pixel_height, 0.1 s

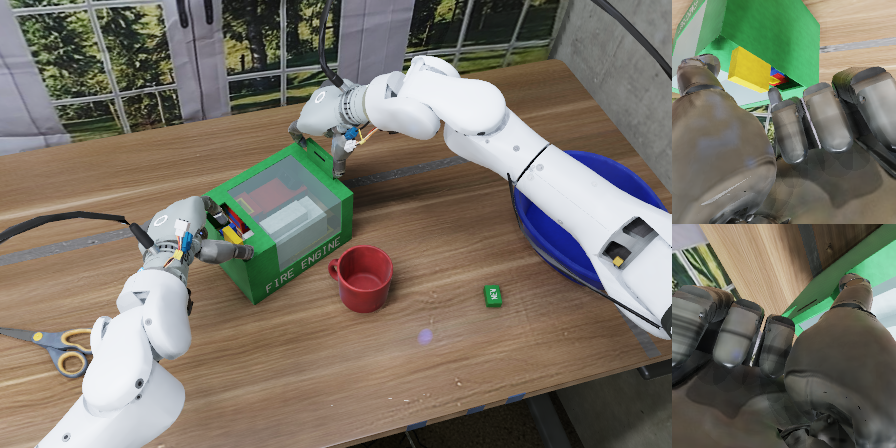R -16 696 682, 17 95 28, 65 11 -75, 66, tips -64 -125 235, -64 -207 236, -23 -143 136, -2 -144 133, 17 -151 126. L -156 704 517, 32 90 28, -65 -1 76, 59, tips -84 129 221, -85 199 222, -45 148 126, -24 150 123, -4 157 116. Camera 852, 0 79 61, 100 0 0

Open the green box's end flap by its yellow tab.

R326155156500500500456i500501500 L232239148500500500502t500501500r500500500
